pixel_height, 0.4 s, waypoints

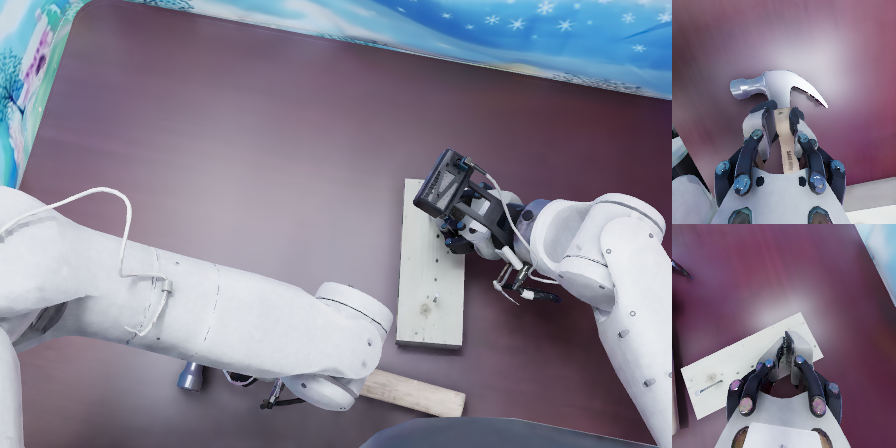R 118 967 303, -65 65 39, 51 -1 86, 0. L -114 985 144, -47 87 15, 41 7 91, 16. Camera 1025, 0 96 28, 100 0 0

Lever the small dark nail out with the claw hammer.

R436219043497500497500 L231340029505502507484
